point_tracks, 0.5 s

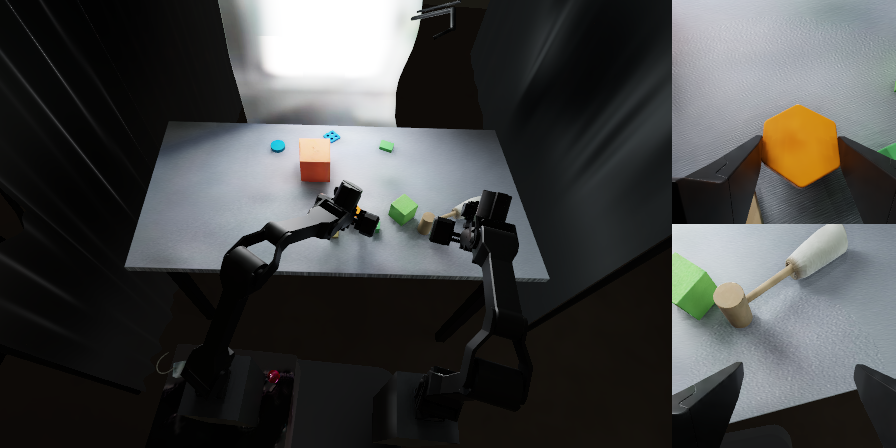R 323 34 902, 13 -2 99, 96 26 -12, 69. L 48 -35 1078, 30 -16 94, 90 38 -22, 43. Camera 929, 3 -54 -84
0: (477.0, 240.6, 0.783)
1: (447.0, 232.8, 0.907)
2: (482.5, 242.0, 0.896)
10: (340.4, 217.8, 0.966)
11: (361.5, 216.2, 1.071)
12: (342.5, 208.3, 1.085)

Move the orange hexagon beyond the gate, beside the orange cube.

0: (476.9, 240.6, 0.783)
1: (447.0, 232.8, 0.907)
2: (482.5, 242.0, 0.896)
10: (340.5, 215.4, 0.958)
11: (361.2, 213.4, 1.064)
12: (343.6, 206.1, 1.077)
